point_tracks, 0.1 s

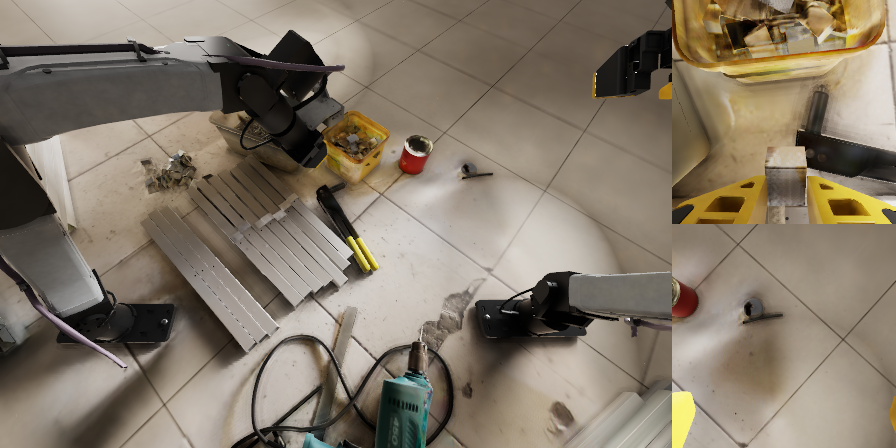R 434 -194 380, 0 -2 100, 100 1 0, 94. L -48 -146 550, 32 17 93, 67 65 -35, 18. Camera 552, 2 -47 -88
0: (774.5, 30.3, 0.260)
1: (596.7, 89.3, 0.380)
2: (675.3, 90.5, 0.380)
10: (284.3, 124.6, 0.438)
11: (319.0, 159.5, 0.544)
12: (307.5, 149.4, 0.557)

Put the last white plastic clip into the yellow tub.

0: (774.6, 30.2, 0.260)
1: (596.7, 89.2, 0.380)
2: (675.3, 90.4, 0.380)
10: (298.0, 105.2, 0.436)
11: (331.6, 140.5, 0.542)
12: (321.4, 131.9, 0.553)
